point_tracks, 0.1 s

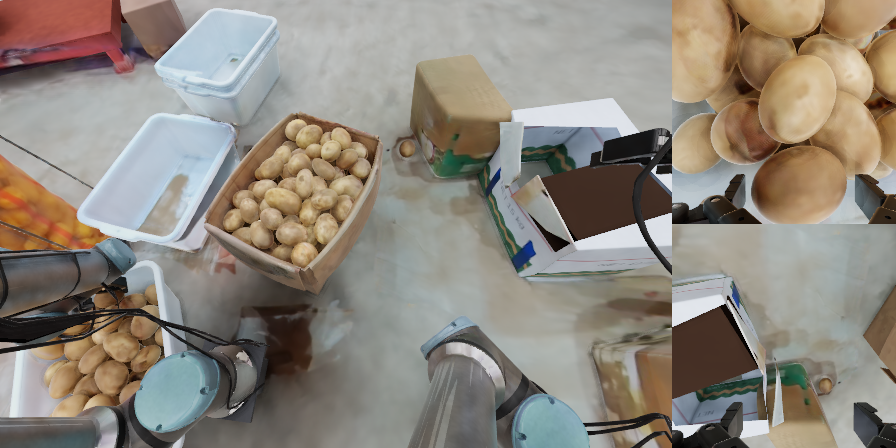R 425 -89 393, 6 -3 100, -99 -10 6, 88. L -653 206 769, -7 41 91, -92 33 -22, 88. Camera 933, -4 -44 -90
0: (744.4, 141.3, 0.273)
1: (663.7, 167.2, 0.390)
2: (586.7, 160.5, 0.396)
10: (75.3, 287.2, 0.660)
11: (88.1, 302.9, 0.757)
12: (129.5, 288.3, 0.781)

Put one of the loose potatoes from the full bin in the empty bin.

10: (75.6, 287.6, 0.660)
11: (96.4, 300.4, 0.761)
12: (122.2, 291.3, 0.776)
